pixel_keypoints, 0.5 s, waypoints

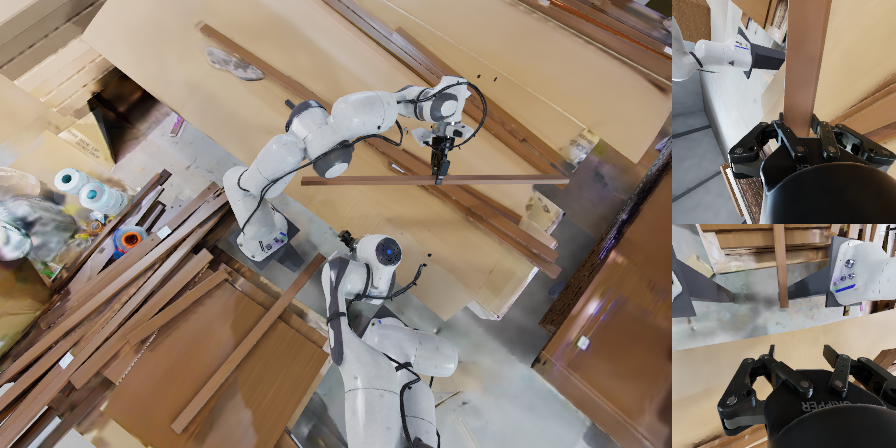R 53 85 1056, -21 6 98, -68 -73 -10, 84. L 373 -167 1121, 1 86 52, 1 -52 86, 50. Camera 1602, 0 -25 -97

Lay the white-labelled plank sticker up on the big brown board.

R558531492551541496533509485 L596381512596430471600431498
